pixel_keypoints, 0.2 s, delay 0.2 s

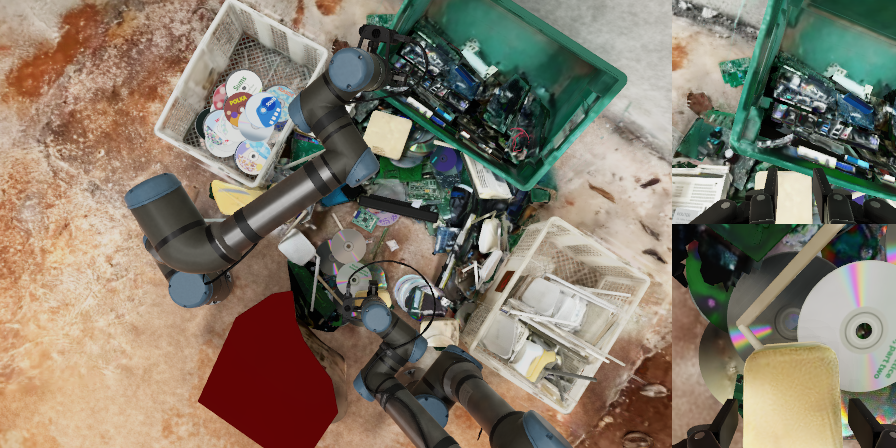R 113 256 1426, 1 4 100, 6 -100 4, 88. L 126 -369 1070, 34 -29 89, 92 30 -26, 32. Camera 1482, -1 -4 -100

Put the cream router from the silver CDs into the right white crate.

R537624504533641504535592504 L538276500560280501542274499
